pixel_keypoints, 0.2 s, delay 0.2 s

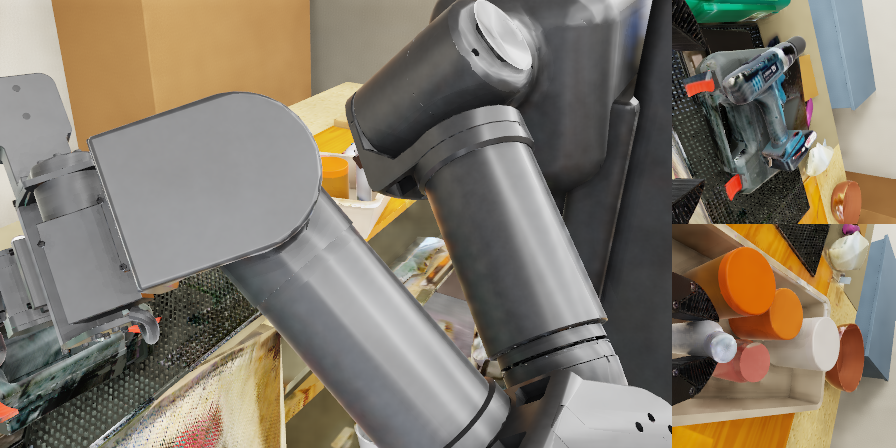R 49 -129 1255, -82 48 32, 8 -44 89, 30. L -258 71 566, -50 25 83, 80 -25 55, 105. Camera 804, 0 -89 -45

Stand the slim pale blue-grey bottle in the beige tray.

R579354502525407513526401491
